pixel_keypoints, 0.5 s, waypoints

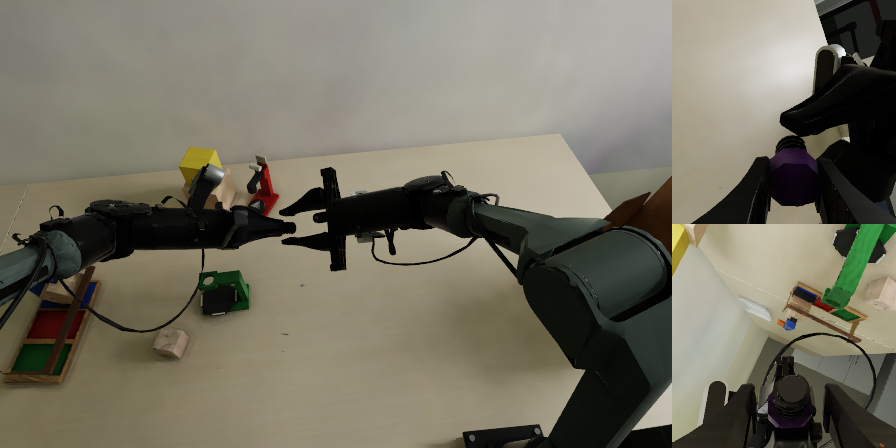R -74 5 620, -92 16 35, 10 98 -17, 42. L -102 7 611, 84 1 54, 53 -19 -83, 26. Camera 723, 0 -57 -82

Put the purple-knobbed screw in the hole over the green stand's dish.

R552486501481480516488538519 L358506500440503508432509492
